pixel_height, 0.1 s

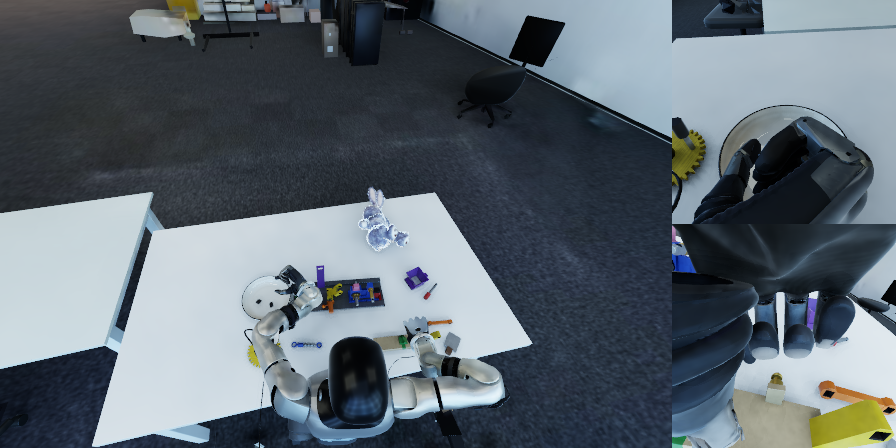R 273 964 348, 10 99 -2, 15 -4 -99, 47, tips 3 -67 137, 3 -128 134, 13 -77 86, 27 -80 86, 39 -82 70. L -195 894 499, -90 41 -14, -14 2 99, 43, tips 6 65 137, 2 122 135, 10 78 86, 25 81 82, 38 84 71. Camera 1011, 1 75 66, 100 -2 0

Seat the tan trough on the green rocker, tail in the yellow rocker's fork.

R412338044502503498504t500499500i500501500m500500500r500500500 L277284117500500500502t500500500i500500500m500500500l500500500
